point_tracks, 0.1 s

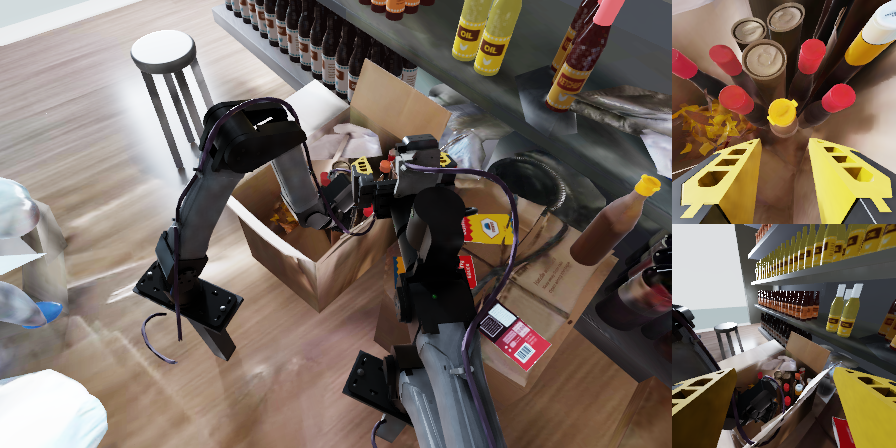R 94 -97 625, -12 -81 57, 99 -11 5, 92. L 5 -26 1045, 21 -6 98, 94 29 -19, 44. Camera 1094, 0 -58 -82
0: (415.6, 224.3, 0.557)
1: (360.9, 164.1, 0.623)
2: (433.6, 156.5, 0.628)
10: (327.3, 215.5, 0.928)
11: (350.1, 217.5, 1.039)
12: (326.4, 210.2, 1.051)

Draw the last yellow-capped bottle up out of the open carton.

0: (395.3, 222.4, 0.585)
1: (344.5, 171.4, 0.661)
2: (413.2, 165.0, 0.669)
10: (329.2, 213.3, 0.928)
11: (352.5, 214.2, 1.039)
12: (328.7, 207.1, 1.051)
